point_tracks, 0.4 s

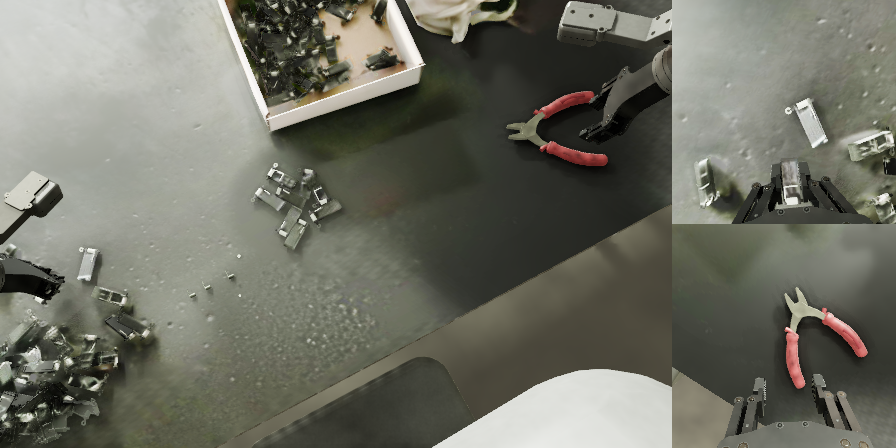R 342 -140 838, -23 22 95, 38 -88 29, 44. L -397 73 879, 12 9 99, 88 44 -15, 16. Camera 885, 0 -33 -95
0: (658.9, 78.7, 0.724)
1: (587.8, 138.3, 0.829)
2: (600.5, 98.5, 0.848)
10: (-5.9, 275.7, 0.760)
11: (60.9, 282.6, 0.876)
12: (39.7, 270.8, 0.881)

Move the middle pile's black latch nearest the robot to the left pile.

0: (658.8, 78.7, 0.724)
1: (587.6, 138.4, 0.829)
2: (600.4, 98.1, 0.848)
10: (-2.4, 278.2, 0.772)
11: (58.6, 281.8, 0.889)
12: (47.0, 275.4, 0.892)
